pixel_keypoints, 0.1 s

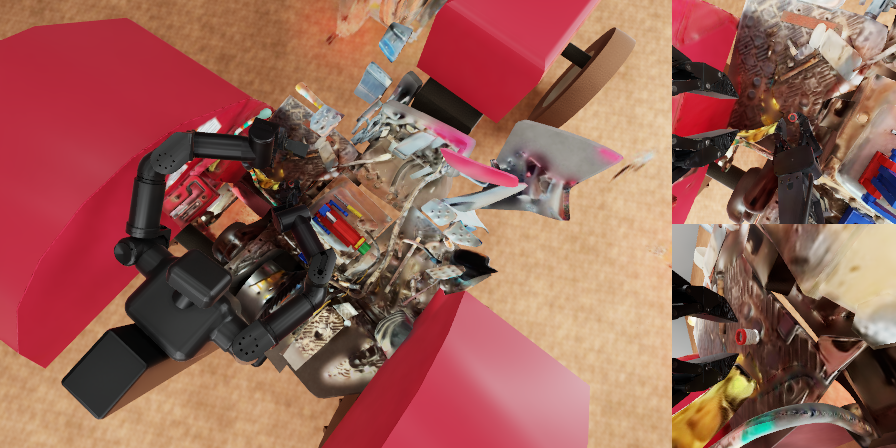R -206 -183 1581, -5 -52 85, -100 8 -1, 42. L -246 -256 1379, -15 15 98, -29 94 -19, 42. Camera 1586, 0 -15 -99

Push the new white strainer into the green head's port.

R453456504462437503447439503 L437386500435415499440390501
